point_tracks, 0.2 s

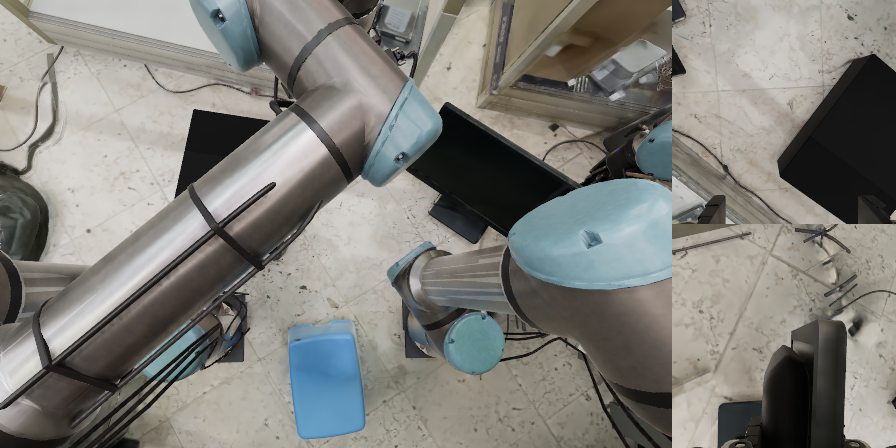R 559 -63 772, -13 41 90, -53 74 -41, 44. L -17 -227 555, -14 9 99, -87 47 -16, 88. Camera 1056, 3 -13 -99
0: (624.9, 167.3, 0.664)
1: (581.1, 187.0, 0.785)
2: (574.5, 206.6, 0.759)
10: (335.5, 42.3, 0.437)
11: (297.1, 100.8, 0.547)
12: (353.7, 75.0, 0.564)

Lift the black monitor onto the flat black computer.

0: (624.9, 167.3, 0.664)
1: (579.1, 193.0, 0.777)
2: (576.6, 200.5, 0.767)
10: (390.4, 24.3, 0.455)
11: (346.4, 92.3, 0.563)
12: (396.7, 63.4, 0.583)
